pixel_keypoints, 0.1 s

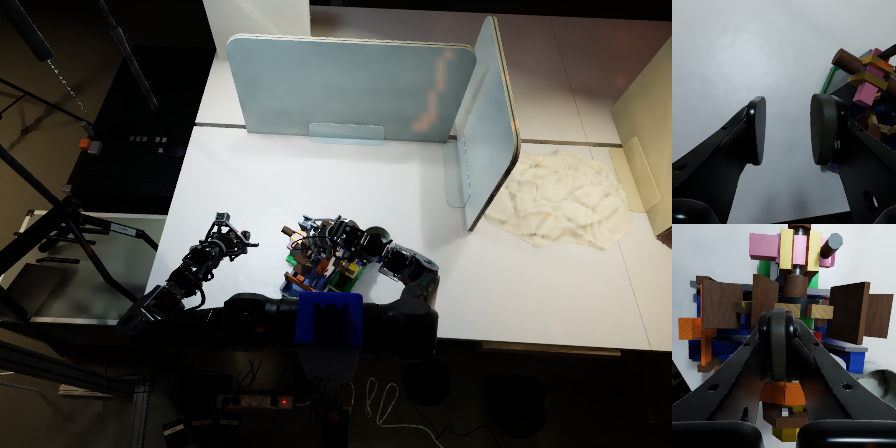R -62 51 1191, -45 13 88, 48 -80 37, 0. L -273 34 1164, 21 -24 95, 98 4 -21, 31. Camera 1278, 1 -48 -88

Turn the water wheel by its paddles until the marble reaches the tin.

R493527497474537498476529497 L385536500412518501398517499
